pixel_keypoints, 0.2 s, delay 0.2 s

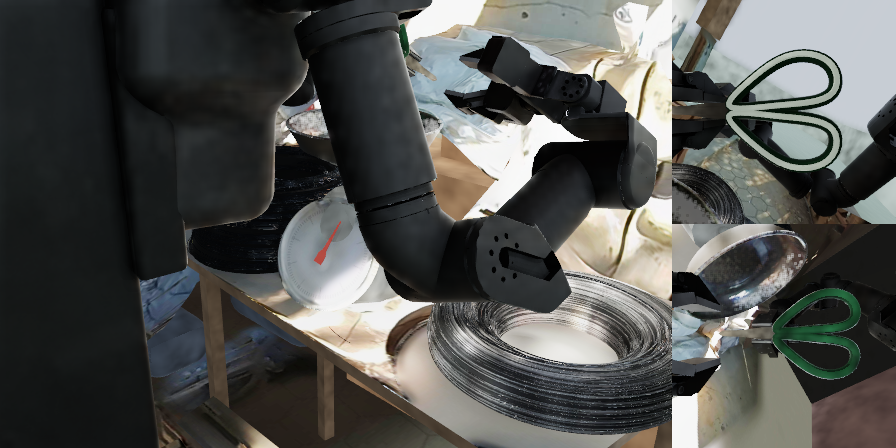R 183 -208 959, -59 -30 75, 40 -91 -5, 46. L 105 -241 994, 60 29 -74, -40 92 4, 16. Camera 540, 0 -93 -37

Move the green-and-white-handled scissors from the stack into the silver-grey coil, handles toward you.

R668297528598305526612256527 L520247500567268500573250500
